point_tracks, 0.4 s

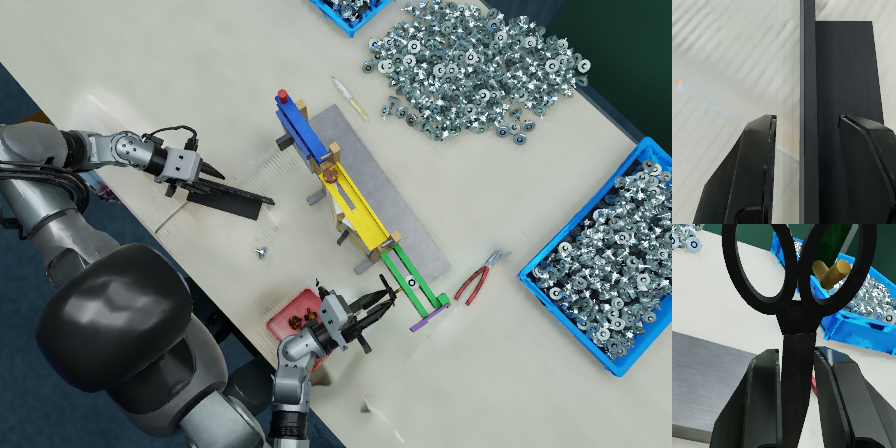R 83 124 903, 85 -52 9, 50 73 -46, 11. L -218 -72 996, 77 31 56, -28 95 -14, 23. Camera 1013, 0 -16 -99
0: (324.8, 337.5, 0.893)
1: (381.2, 291.1, 0.911)
2: (391.4, 306.1, 0.896)
10: (154.1, 160.2, 0.929)
11: (213.2, 195.6, 0.994)
12: (220.4, 173.6, 0.999)

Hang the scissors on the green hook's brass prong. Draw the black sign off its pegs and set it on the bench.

0: (328.5, 336.1, 0.897)
1: (386.7, 293.0, 0.913)
2: (393.2, 302.6, 0.904)
10: (149.4, 158.5, 0.915)
11: (209.0, 195.5, 0.980)
12: (216.7, 172.7, 0.986)
